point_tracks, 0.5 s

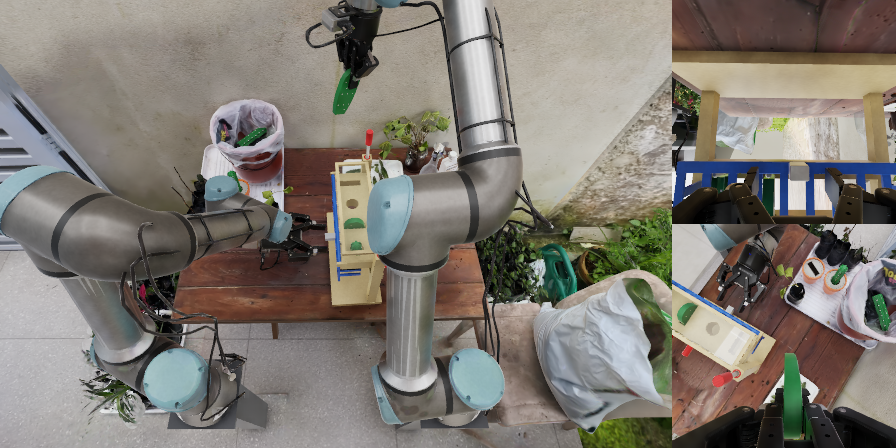R 35 -333 882, -12 58 80, -55 -71 43, 16. L -33 39 1030, 98 6 21, -6 -85 52, 64. Camera 1036, 0 -52 -85
0: (359.8, 29.7, 0.785)
1: (355.3, 85.2, 0.874)
2: (346.6, 76.8, 0.889)
10: (279.3, 235.9, 1.005)
11: (323.1, 225.0, 1.052)
12: (324.5, 251.9, 1.008)

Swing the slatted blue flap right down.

0: (272.3, 77.2, 0.791)
1: (286.6, 121.5, 0.892)
2: (275.6, 114.9, 0.902)
10: (258.5, 270.0, 0.944)
11: (305.9, 256.7, 0.991)
12: (306.7, 286.7, 0.947)
